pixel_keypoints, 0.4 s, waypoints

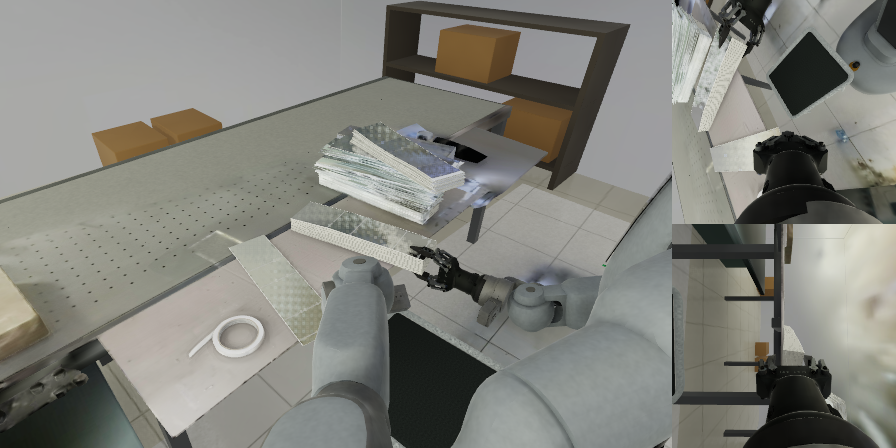R 193 88 1055, -80 -34 50, 0 -82 -57, 64. L 15 231 873, -8 43 90, 21 89 -41, 0. Camera 688, 0 -82 -57

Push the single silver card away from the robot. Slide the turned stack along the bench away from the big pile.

R632574510584569504589528500 L502628530498654526496641526
